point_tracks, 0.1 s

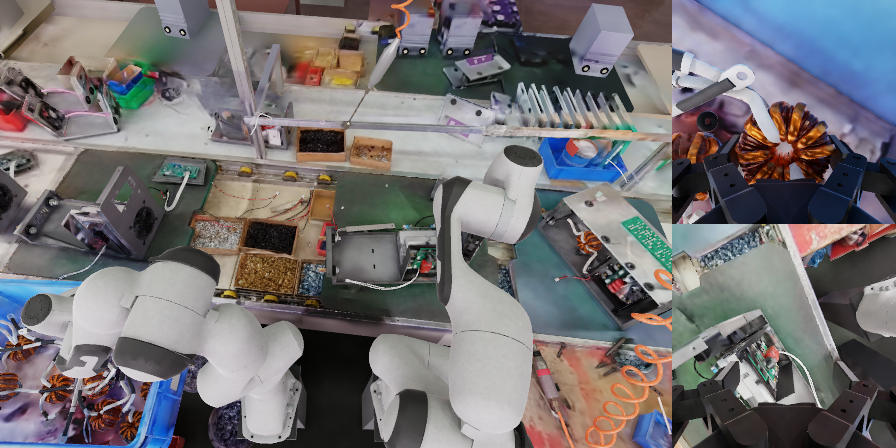R 341 53 951, 0 54 84, -51 72 -47, 85. L -669 313 1091, -9 40 91, 87 -41 27, 74. Camera 1195, 1 -54 -84
0: (485.0, 218.6, 0.850)
1: (476.0, 229.7, 0.975)
2: (462.2, 260.5, 0.926)
10: (87.0, 324.3, 0.982)
11: (124.7, 322.8, 1.104)
12: (91.7, 338.5, 1.079)

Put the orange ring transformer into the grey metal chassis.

0: (485.0, 218.5, 0.850)
1: (476.0, 229.6, 0.975)
2: (462.2, 260.4, 0.926)
10: (69.5, 313.0, 0.909)
11: (103.4, 313.3, 1.028)
12: (82.9, 322.6, 1.014)
